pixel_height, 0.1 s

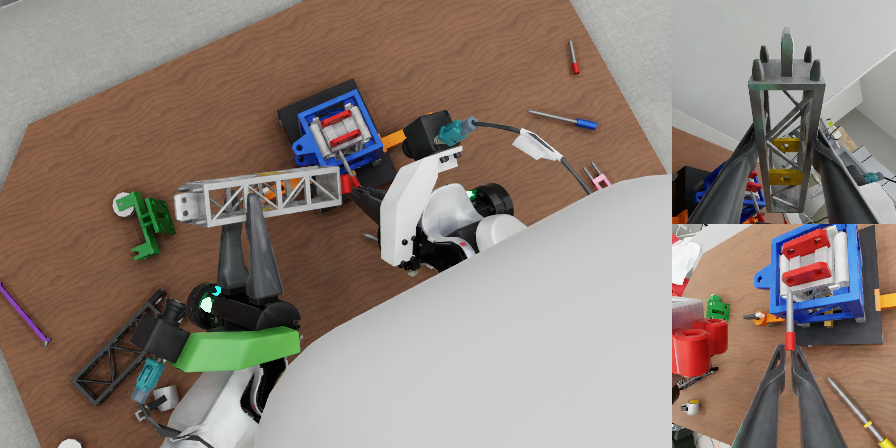R 24 699 153, -61 64 46, 79 49 35, 5. L -76 613 116, -7 -32 94, 59 -78 -22, 32. Camera 817, 0 99 17, 100 0 0

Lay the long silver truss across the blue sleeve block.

R363190117500500500495 L240209200495494482468
